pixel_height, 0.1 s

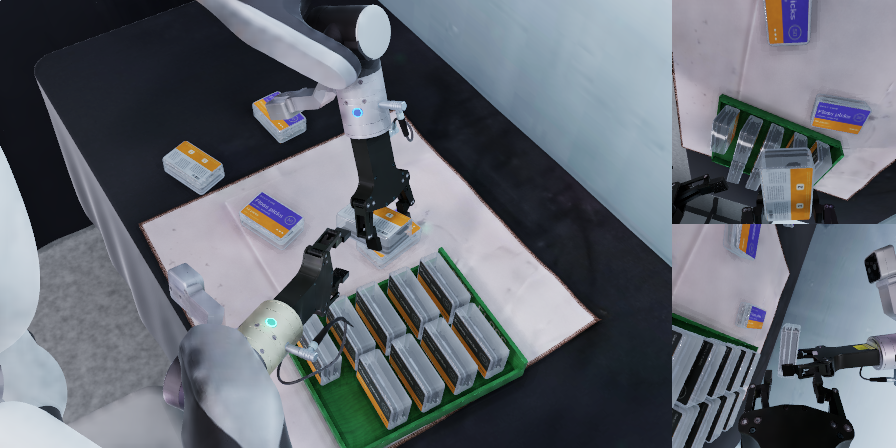R 5 758 538, 45 31 84, 2 -94 34, 52. L 70 777 601, 21 90 -38, 64 17 75, 57. Camera 932, 0 79 61, 100 0 0

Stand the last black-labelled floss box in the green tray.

R342251168503499494501 L399227164492479503459
